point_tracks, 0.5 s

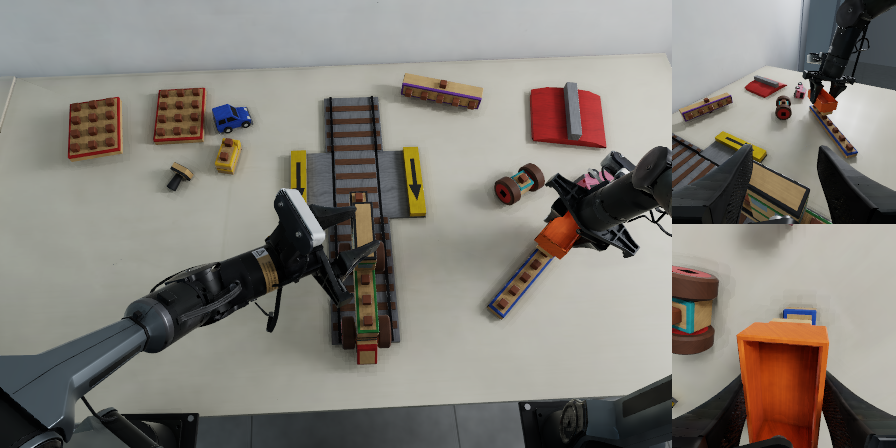R 384 7 837, -15 30 94, 70 70 -11, 55. L 30 9 680, 84 -33 44, 50 78 -37, 55. Camera 827, 0 -43 -90
0: (614.2, 204.2, 0.724)
1: (549.0, 212.5, 0.841)
2: (582.8, 243.9, 0.833)
10: (279.6, 263.0, 0.628)
11: (372.3, 252.9, 0.666)
12: (343.8, 209.5, 0.694)

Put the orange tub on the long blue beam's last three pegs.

0: (612.3, 208.4, 0.733)
1: (557.5, 224.8, 0.848)
2: (572.7, 238.9, 0.844)
10: (279.5, 263.2, 0.628)
11: (372.5, 253.4, 0.666)
12: (343.5, 209.3, 0.694)
